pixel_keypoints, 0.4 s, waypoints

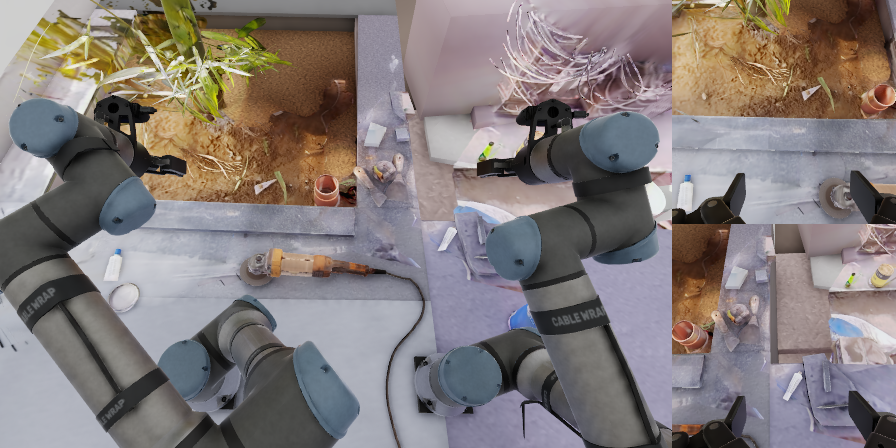R 354 -108 746, -1 -2 100, 100 1 1, 88. L -378 -111 760, 0 4 100, 100 0 0, 88. Camera 1026, 2 -49 -87

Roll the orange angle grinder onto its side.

R670397547617417536663427542
